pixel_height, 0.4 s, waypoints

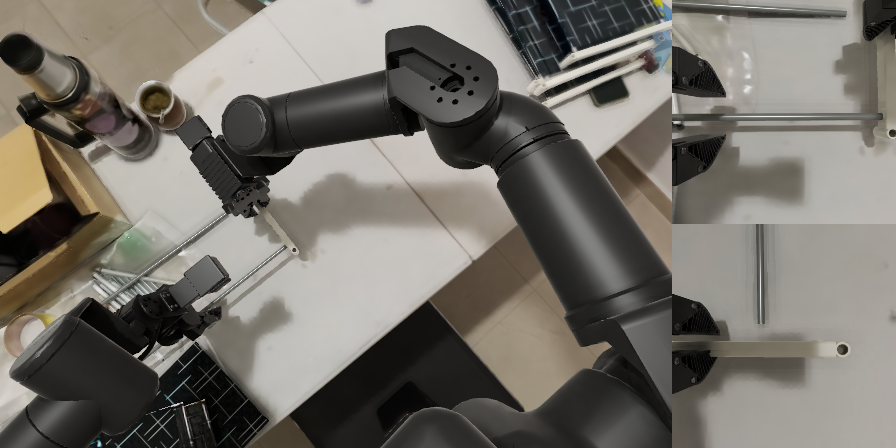R -157 814 178, -1 100 -1, 78 1 63, 14. L -237 779 -16, 13 98 12, 62 1 -78, 36. Camera 872, 0 99 17, 100 0 0

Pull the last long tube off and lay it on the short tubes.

R258204059500500500486 L214304065500500499492
